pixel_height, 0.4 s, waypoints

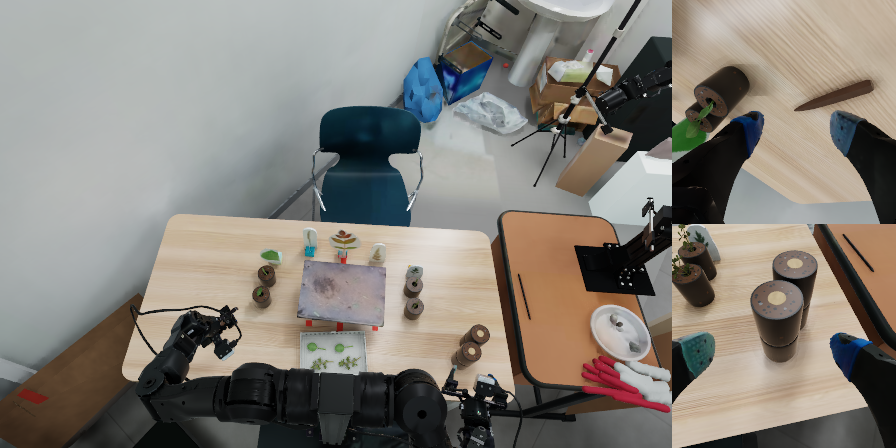R 406 1166 241, 21 41 89, 97 0 -24, 89. L -299 1202 376, 22 93 29, -79 35 -51, 53. Camera 1309, 2 85 52, 100 -2 0

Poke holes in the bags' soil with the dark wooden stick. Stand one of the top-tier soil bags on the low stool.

R472372143500500500499 L213327075507532547499
